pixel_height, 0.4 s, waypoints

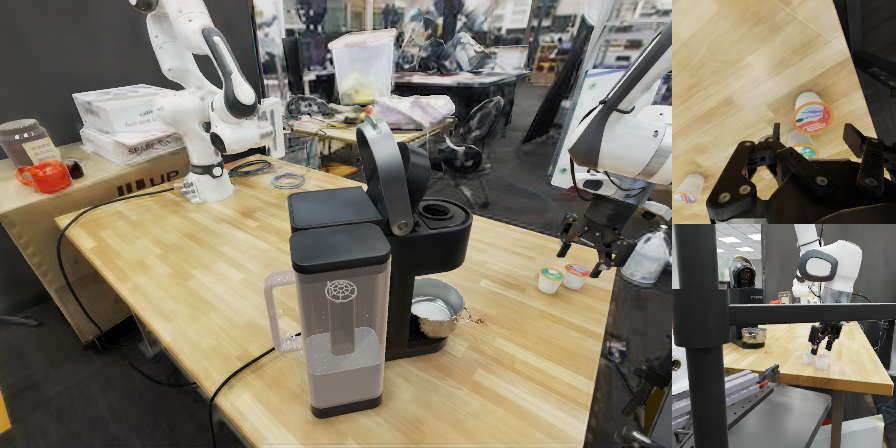R 536 469 596, -23 97 -9, 30 -1 -95, 78. Camera 527, -2 50 87, 100 3 0

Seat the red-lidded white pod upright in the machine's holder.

R578270046502500497500
